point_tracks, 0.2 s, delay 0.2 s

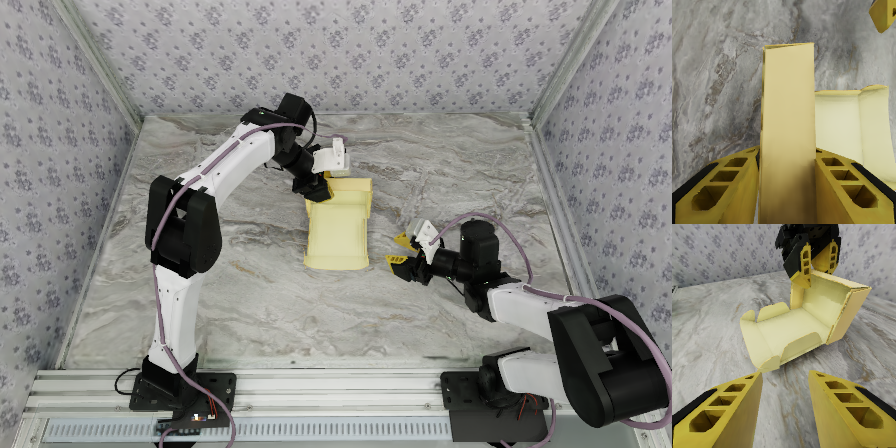R 125 55 842, -81 -21 54, 49 -76 44, 40. L -15 -84 902, 58 41 70, -3 88 -48, 36. Camera 855, -1 -50 -86
0: (450.2, 265.0, 0.777)
1: (389.1, 261.3, 0.829)
2: (401.1, 238.9, 0.855)
10: (295.0, 159.5, 0.817)
11: (329.1, 197.6, 0.888)
12: (330.1, 176.9, 0.915)

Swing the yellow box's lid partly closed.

0: (450.1, 265.0, 0.777)
1: (389.0, 261.5, 0.828)
2: (401.2, 238.7, 0.855)
10: (293.0, 155.7, 0.801)
11: (327.3, 195.1, 0.872)
12: (328.3, 175.8, 0.898)
